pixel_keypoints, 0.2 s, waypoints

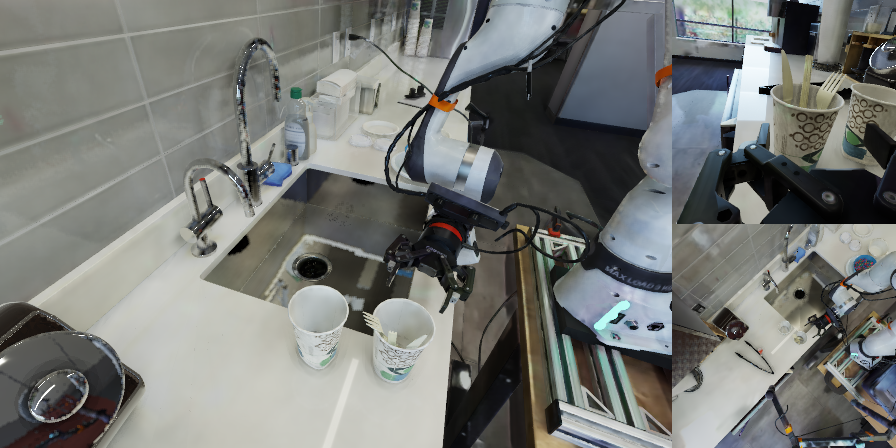R 125 115 517, -50 58 -65, -86 -42 29, 88. Camera 500, 5 -79 -61

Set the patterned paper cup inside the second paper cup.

R604552515610645515551601533
